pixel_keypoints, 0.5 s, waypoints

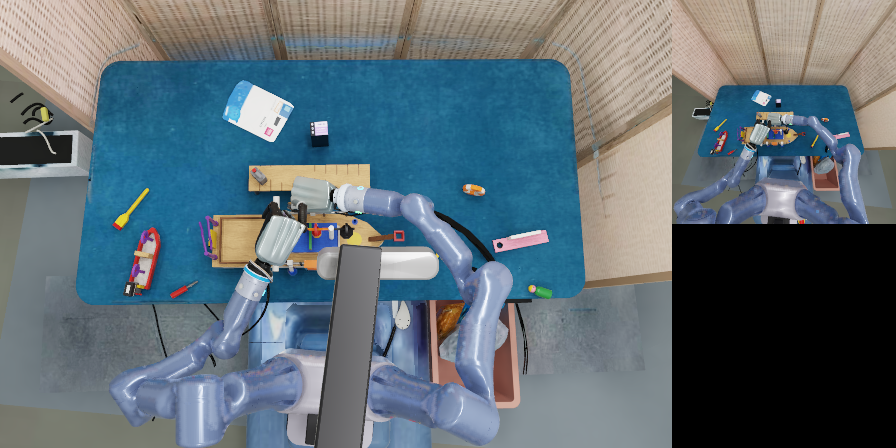R -62 -46 1286, 0 30 96, -100 0 0, 26, tips -33 85 130, -31 133 132, -28 83 92, -42 84 79, -72 98 93. L -111 -16 1141, 7 -50 86, 61 -66 -43, 54, tips 19 73 127, 16 146 128, 15 85 84, 29 85 71, 58 99 87. Camera 1422, 0 -17 -99

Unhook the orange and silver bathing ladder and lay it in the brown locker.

R473446496486472497464472497t500500500i500499500l500500500 L466609557480534534450551527t500500500i500500500
